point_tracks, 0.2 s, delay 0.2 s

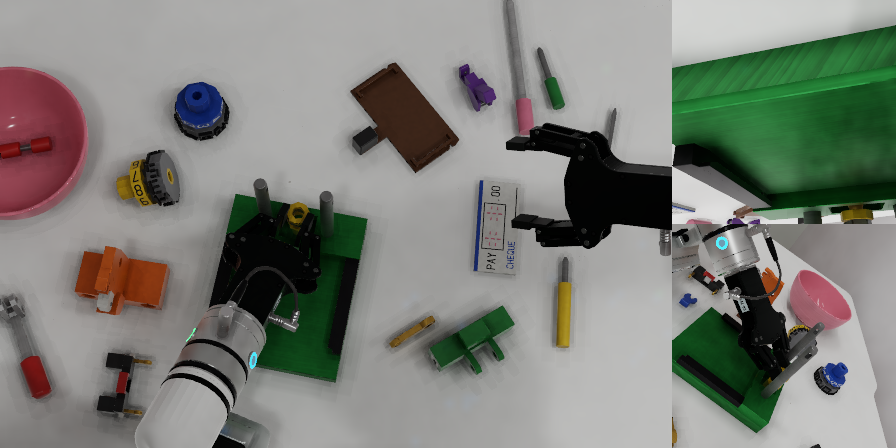R 156 -33 913, -80 -11 59, -11 -94 -33, 62. L -39 -2 1029, 32 -64 70, -93 -37 9, 19. Camera 1035, 0 -30 -95
0: (670.6, 198.2, 0.842)
1: (529.7, 230.5, 0.926)
2: (524.1, 135.0, 0.899)
10: (244.2, 312.4, 0.945)
11: (274.3, 214.2, 1.031)
12: (313.6, 229.9, 1.028)

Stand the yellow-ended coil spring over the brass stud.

0: (670.6, 197.9, 0.842)
1: (529.7, 230.0, 0.926)
2: (524.2, 134.6, 0.899)
10: (241.6, 313.0, 0.936)
11: (282.0, 219.1, 1.022)
12: (302.2, 227.1, 1.020)
